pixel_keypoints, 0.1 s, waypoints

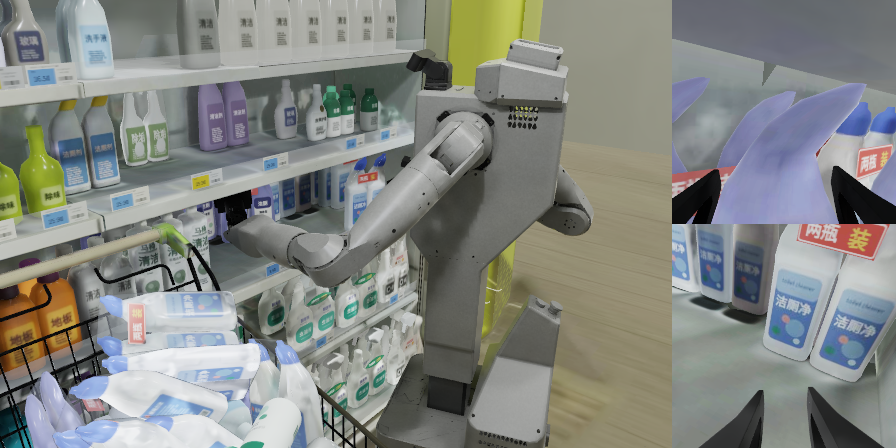R 183 -136 2133, -92 4 40, 33 -49 81, 27. L -332 -124 1858, -24 -67 70, 97 -16 18, 69. Camera 1031, 0 -94 -34

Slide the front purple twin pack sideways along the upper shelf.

R582441499549447502552441498 L400474498402435496387439499
